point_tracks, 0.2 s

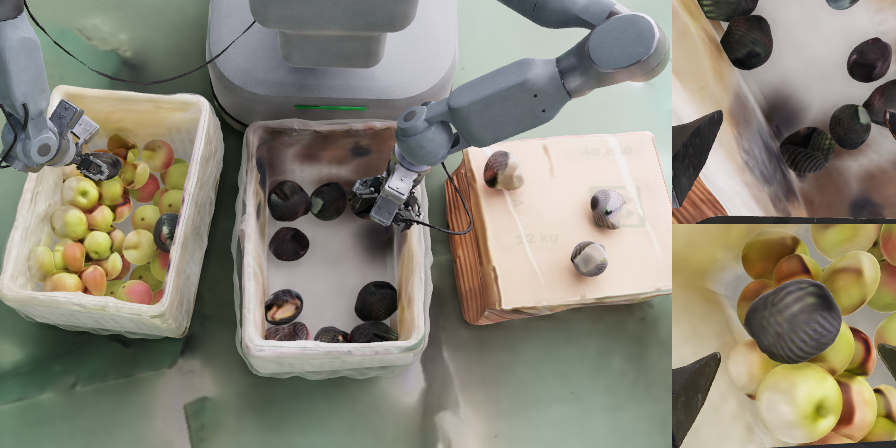R -527 -133 1841, 9 8 99, 83 55 -12, 101. L 85 -8 1695, -22 48 85, -89 -45 3, 98. Camera 1924, 2 -34 -94
0: (68.4, 152.9, 1.722)
1: (68.4, 147.1, 1.848)
2: (113.2, 177.3, 1.834)
10: (395.6, 188.8, 1.593)
11: (352.4, 206.3, 1.697)
12: (405.6, 233.4, 1.694)

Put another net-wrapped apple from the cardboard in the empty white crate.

0: (68.5, 152.9, 1.722)
1: (68.3, 147.1, 1.848)
2: (113.3, 177.3, 1.834)
10: (406.9, 181.4, 1.597)
11: (363.3, 199.9, 1.701)
12: (417.7, 224.5, 1.699)
